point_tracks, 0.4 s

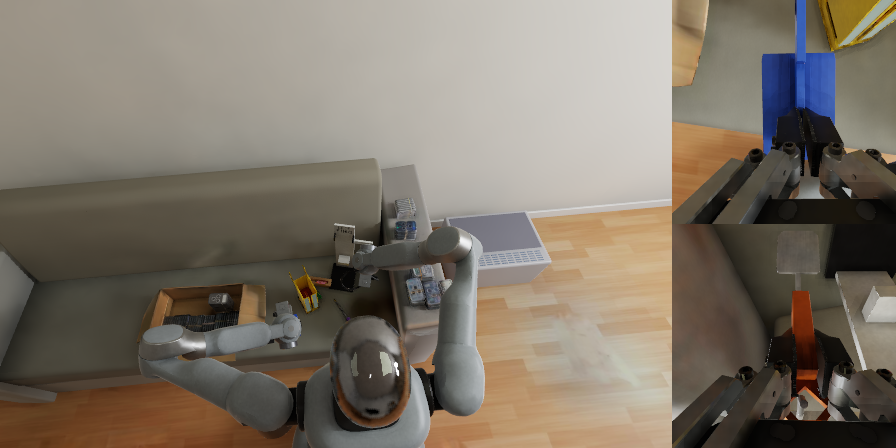R 138 169 1489, 10 12 99, -98 -13 12, 14. L -180 406 1371, -6 25 97, 97 -20 12, 6. Camera 1534, -3 -56 -83
0: (367.7, 262.8, 1.370)
1: (371.9, 263.6, 1.487)
2: (364.0, 262.5, 1.491)
10: (288.8, 327.3, 1.255)
11: (294.1, 325.2, 1.372)
12: (287.7, 326.8, 1.369)

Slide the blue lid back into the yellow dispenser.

0: (368.0, 259.5, 1.391)
1: (370.4, 260.3, 1.508)
2: (365.9, 259.7, 1.511)
10: (288.8, 327.2, 1.255)
11: (293.4, 325.3, 1.372)
12: (288.5, 326.5, 1.370)
